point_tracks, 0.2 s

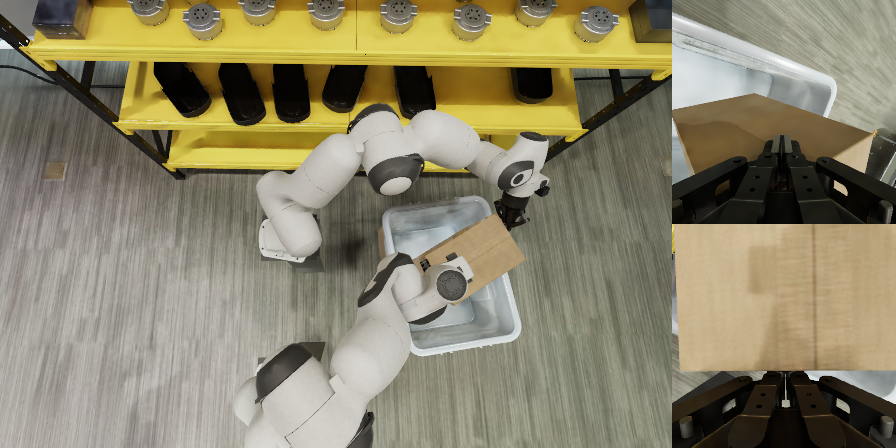R 303 171 1094, 13 10 99, 49 86 -15, 1. L 562 11 1127, 10 75 66, 41 57 -71, 2. Camera 1648, 0 -23 -97
0: (436.8, 279.6, 0.976)
1: (429.0, 274.5, 1.096)
2: (432.5, 280.3, 1.092)
10: (515.2, 198.2, 1.049)
11: (509.0, 229.1, 1.120)
12: (504.0, 225.4, 1.135)

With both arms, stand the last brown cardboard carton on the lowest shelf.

0: (438.8, 278.5, 0.969)
1: (431.0, 272.9, 1.089)
2: (434.4, 278.6, 1.086)
10: (514.9, 199.6, 1.042)
11: (508.0, 231.1, 1.111)
12: (503.0, 227.4, 1.126)
